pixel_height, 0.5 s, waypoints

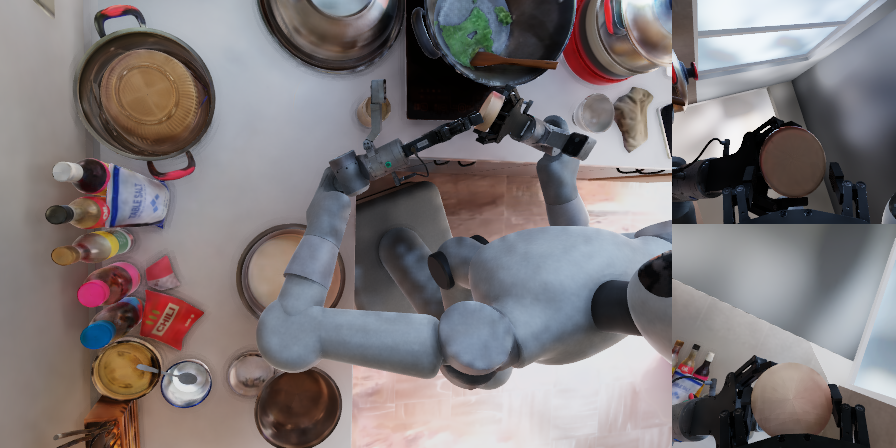R 419 617 160, -86 -51 4, 29 -41 87, 68. L 388 631 151, 78 -50 38, -43 -86 -25, 70. Camera 898, 20 98 -6, 98 -20 0

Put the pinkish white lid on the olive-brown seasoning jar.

R492114280500500500460 L478116272500499500501
